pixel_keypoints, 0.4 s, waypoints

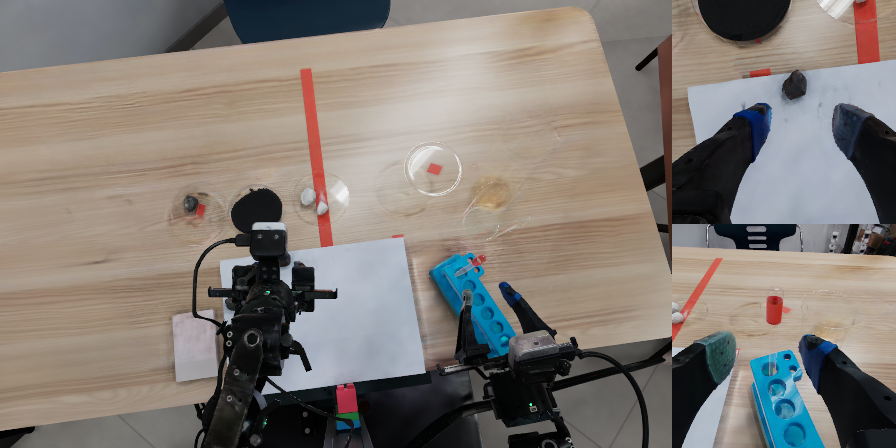R 188 84 591, -19 -89 42, 98 -19 4, 40. L -81 65 688, 0 -31 95, 100 1 0, 40. Camera 748, 0 -24 -97

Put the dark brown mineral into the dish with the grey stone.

R677734505627592501669582501 L440604531466558530430560528
